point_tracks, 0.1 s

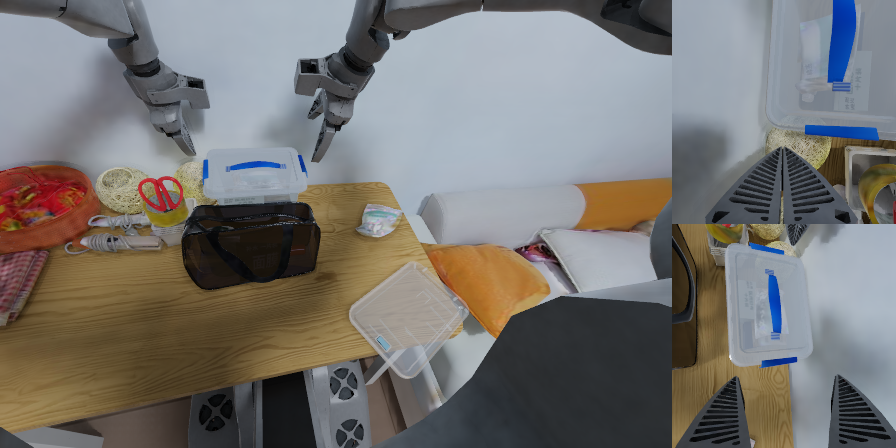R -57 -223 698, -39 31 87, -11 -95 29, 118. L -396 -197 740, -11 45 89, 27 87 -41, 0. Base. Head -15 49. Camera 633, 14 -67 -73
0: (331.4, 105.1, 0.594)
1: (316.2, 161.0, 0.678)
2: (311.7, 115.0, 0.718)
10: (172.3, 116.7, 0.634)
11: (191.1, 154.7, 0.736)
12: (190.7, 149.2, 0.745)
base: (0.000, 0.000, 0.000)
head: (-0.259, 0.853)

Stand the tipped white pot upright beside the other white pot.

0: (331.4, 105.2, 0.594)
1: (316.3, 161.4, 0.677)
2: (311.7, 114.9, 0.719)
10: (173.1, 118.5, 0.638)
11: (191.7, 156.2, 0.740)
12: (191.3, 150.6, 0.748)
